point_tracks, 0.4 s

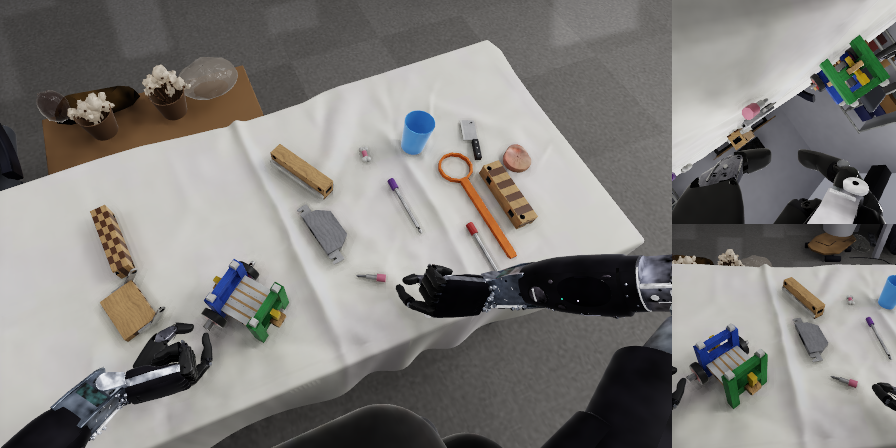R 115 104 737, -88 -24 40, -46 33 -82, 22, tips 28 20 143, 16 64 141, 2 26 75, -14 30 76, -32 34 79. L -227 178 708, 42 -59 68, 89 43 -18, 20, tips -15 26 140, -5 71 136, 6 33 70, 22 35 69, 39 39 69. Camera 764, 1 -45 -89
0: (474.1, 307.2, 0.690)
1: (407.3, 279.3, 0.755)
2: (399.0, 290.4, 0.720)
3: (0.028, 0.020, 0.143)
4: (0.016, 0.064, 0.141)
5: (0.002, 0.026, 0.075)
6: (-0.014, 0.030, 0.076)
7: (-0.032, 0.034, 0.079)
10: (145.4, 395.2, 0.626)
11: (208.6, 337.8, 0.705)
12: (188.2, 326.2, 0.712)
13: (-0.015, 0.026, 0.140)
14: (-0.005, 0.071, 0.136)
15: (0.006, 0.033, 0.070)
16: (0.022, 0.035, 0.069)
17: (0.039, 0.039, 0.069)

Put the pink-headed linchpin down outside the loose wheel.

0: (469.5, 284.0, 0.707)
1: (400.8, 268.2, 0.770)
2: (395.3, 290.0, 0.737)
10: (145.6, 395.2, 0.627)
11: (210.0, 338.6, 0.705)
12: (186.8, 325.4, 0.713)
13: (-0.015, 0.027, 0.139)
14: (-0.005, 0.070, 0.136)
